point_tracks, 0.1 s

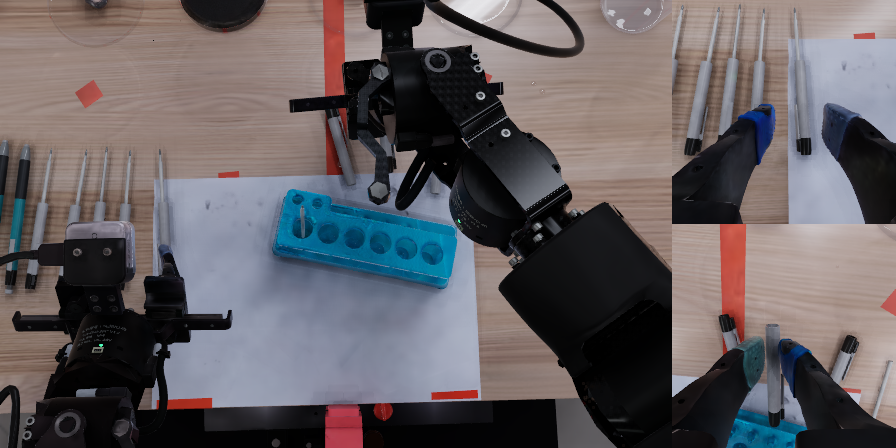R 41 -112 668, -9 -16 98, 99 -10 7, 9. L -164 25 648, 0 -59 81, 100 -1 0, 28. Camera 698, 0 -13 -99
0: (405.8, 96.4, 0.550)
1: (365.5, 99.2, 0.667)
2: (397.9, 96.4, 0.670)
10: (111.5, 355.4, 0.551)
11: (173.0, 253.3, 0.648)
12: (116.7, 253.7, 0.648)

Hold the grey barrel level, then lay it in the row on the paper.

0: (419.4, 99.7, 0.519)
1: (365.2, 93.1, 0.632)
2: (388.2, 94.0, 0.636)
10: (98.6, 344.0, 0.517)
11: (185.5, 243.5, 0.612)
12: (125.8, 237.1, 0.616)
